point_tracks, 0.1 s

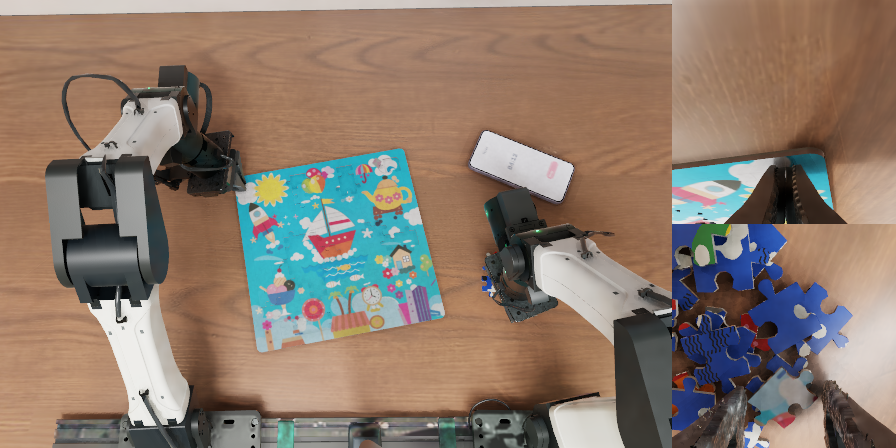R 284 107 881, 21 29 93, 35 87 -35, 41. L -165 -68 947, 38 32 87, 7 -94 32, 0. Camera 890, -2 -33 -95
0: (523.9, 276.4, 0.769)
1: (507.2, 274.6, 0.892)
2: (525.1, 310.0, 0.871)
10: (196.1, 153.1, 0.842)
11: (239.0, 178.5, 0.950)
12: (237.6, 189.3, 0.943)

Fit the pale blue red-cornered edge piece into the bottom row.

0: (523.0, 276.6, 0.770)
1: (506.2, 274.8, 0.893)
2: (524.7, 310.4, 0.871)
10: (198.2, 158.9, 0.851)
11: (239.3, 185.8, 0.958)
12: (237.7, 196.5, 0.951)
